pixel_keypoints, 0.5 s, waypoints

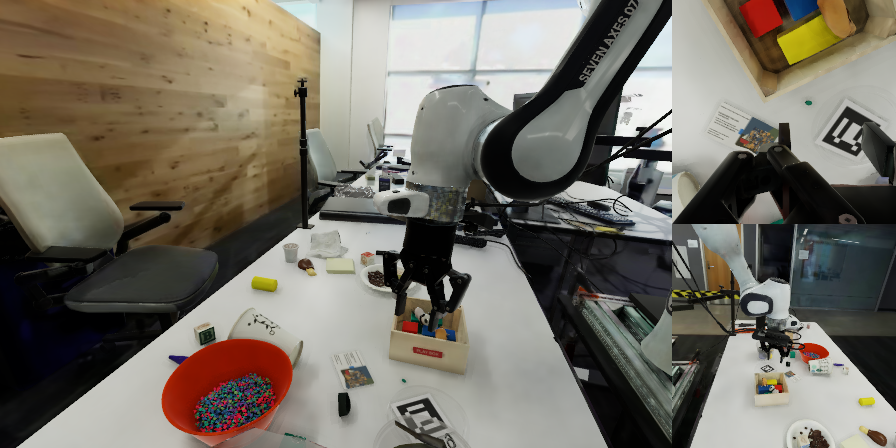R 130 151 526, -8 96 25, 73 23 -64, 57. Camera 430, 1 -94 -33

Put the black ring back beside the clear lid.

R510574353524651419542698375
